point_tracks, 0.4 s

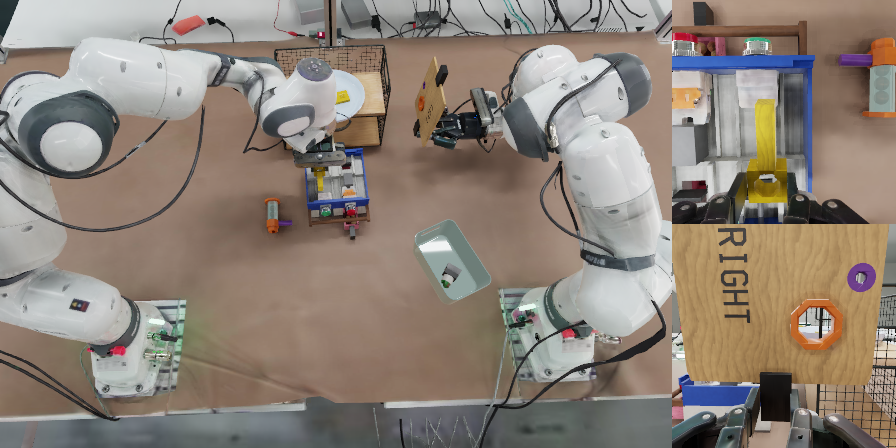R 235 -264 1118, -100 6 -2, -7 -91 40, 26. L -47 -159 1101, 0 43 90, -100 8 -4, 32. Camera 1055, -1 -40 -91
0: (462.6, 127.1, 1.121)
1: (421.3, 136.3, 1.109)
2: (418.8, 122.7, 1.128)
10: (317.4, 139.0, 0.993)
11: (309.6, 166.9, 1.100)
12: (328.5, 165.6, 1.102)

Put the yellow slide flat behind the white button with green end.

0: (462.6, 127.1, 1.121)
1: (420.6, 132.4, 1.114)
2: (419.5, 126.5, 1.122)
10: (319.0, 136.8, 1.009)
11: (317.4, 164.4, 1.116)
12: (324.6, 163.8, 1.117)
